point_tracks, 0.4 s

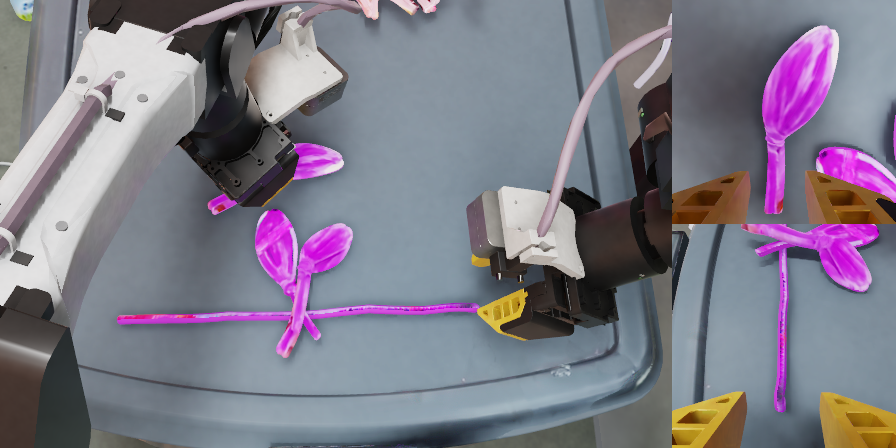R 121 48 703, -73 30 61, -5 -92 39, 37. L -72 -50 747, 12 27 96, 67 69 -28, 27. Camera 718, 4 -39 -92
0: (633.7, 239.8, 0.630)
1: (495.2, 319.5, 0.691)
2: (486.3, 250.8, 0.714)
10: (213.2, 107.1, 0.632)
11: (267.9, 183.0, 0.740)
12: (231.4, 145.1, 0.753)

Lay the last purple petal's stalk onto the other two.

0: (634.1, 239.4, 0.630)
1: (495.7, 319.9, 0.691)
2: (486.5, 249.9, 0.714)
10: (198.8, 102.8, 0.626)
11: (257.9, 178.4, 0.734)
12: (221.8, 139.8, 0.747)
